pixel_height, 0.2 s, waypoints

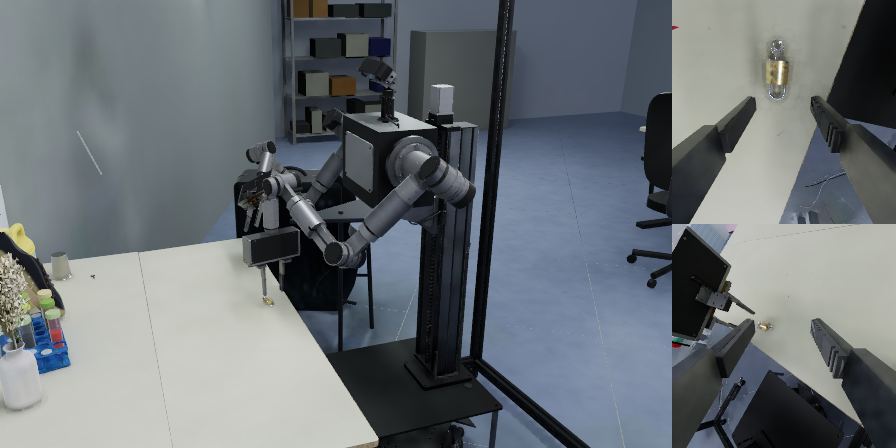R -264 678 1843, -13 62 -77, -71 49 51, 47. L -182 802 1644, 0 100 -1, 84 1 54, 48. Base. Head 0 52. Camera 854, 0 34 94, 100 0 0

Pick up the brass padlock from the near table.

R252225180499497499499 L272287053501506500498 B500500500 E500496
